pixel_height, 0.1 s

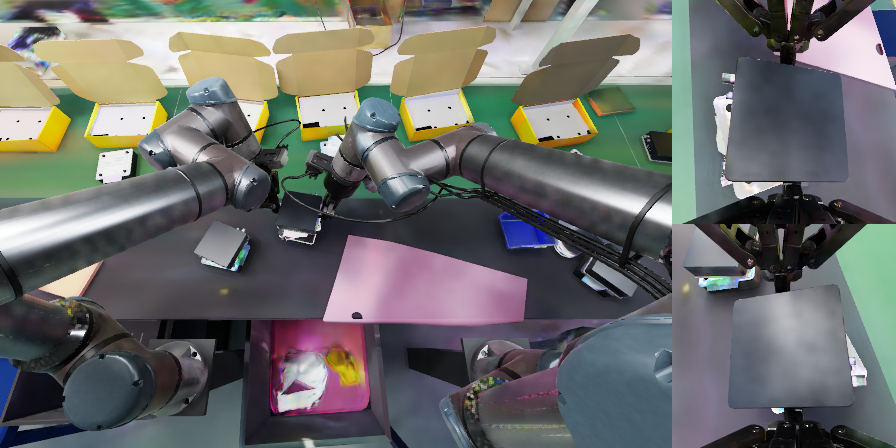R -34 652 303, -35 92 -18, 22 27 94, 0. L -156 653 319, 23 92 -31, -19 -27 -94, 0. Camera 750, 0 92 39, 100 0 0

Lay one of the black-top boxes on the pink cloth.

R321209126501500501499 L276204126500500499499
